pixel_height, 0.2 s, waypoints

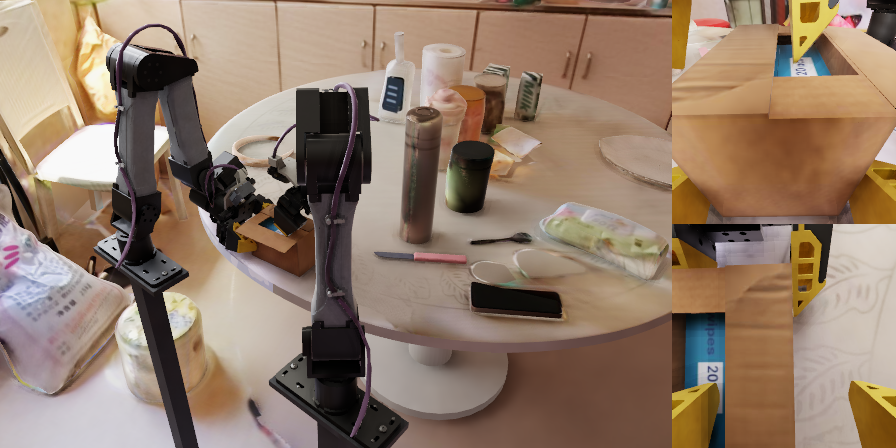R -73 647 944, -38 89 26, 59 2 80, 77. L -144 697 958, 80 20 -57, -58 0 -81, 72. Camera 730, 0 57 82, 100 0 0

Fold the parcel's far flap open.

R305212087500498496499 L266235031501499501484
